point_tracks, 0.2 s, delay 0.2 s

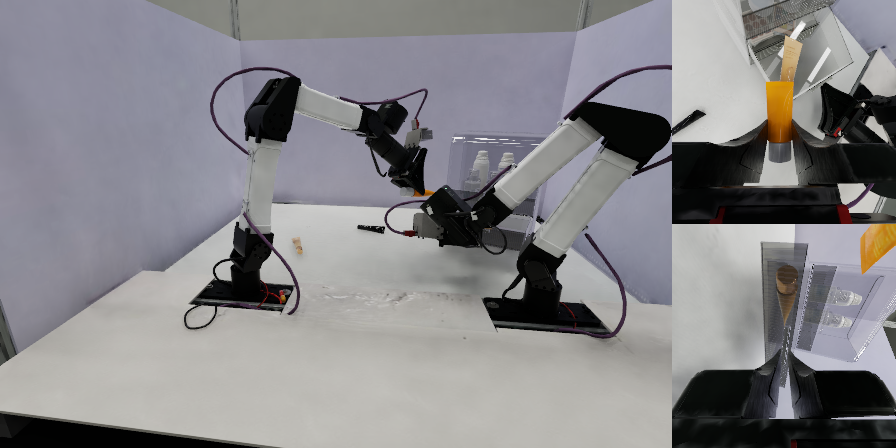R 346 14 904, 28 -3 96, 6 -100 -5, 8. L 223 -93 968, 77 53 37, 41 4 -91, 32. Camera 403, 0 -95 -32
0: (477.3, 232.2, 0.789)
1: (471.9, 235.0, 0.905)
2: (472.8, 224.0, 0.903)
10: (386.7, 163.6, 0.924)
11: (424.3, 189.2, 0.944)
12: (412.3, 190.1, 0.992)

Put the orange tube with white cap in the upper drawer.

0: (477.4, 232.1, 0.789)
1: (472.1, 233.4, 0.905)
2: (472.7, 225.6, 0.904)
10: (409.2, 162.3, 0.905)
11: (445.9, 185.8, 0.936)
12: (436.2, 187.1, 0.969)
